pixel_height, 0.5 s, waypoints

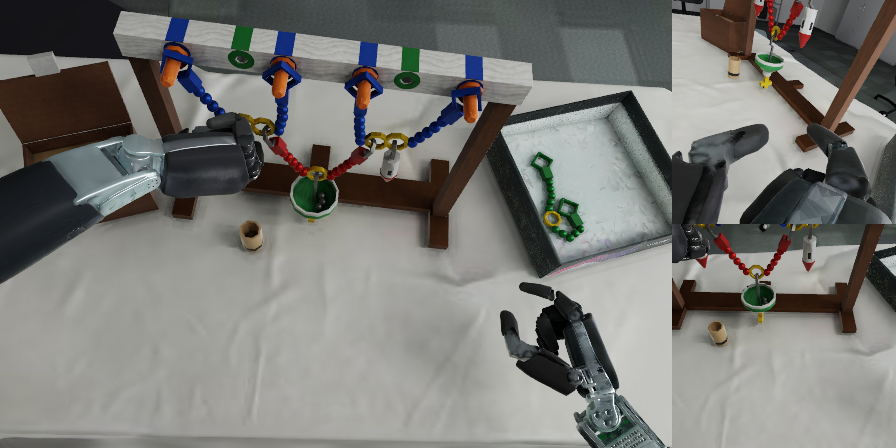R 263 610 171, -73 21 65, 60 -25 76, 33, tips 9 15 127, 9 77 144, -2 35 87, -18 32 83, -36 29 82. L -73 546 350, 41 54 74, 87 1 -49, 19, tips -8 12 126, -5 63 143, 4 33 85, 21 31 80, 37 31 78. Camera 757, 6 91 41, 100 -7 0

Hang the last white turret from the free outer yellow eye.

R515304147500500500507t500500500i500500500l500500500 L246140210499500500481t500499500i500500500m500500500l500500500
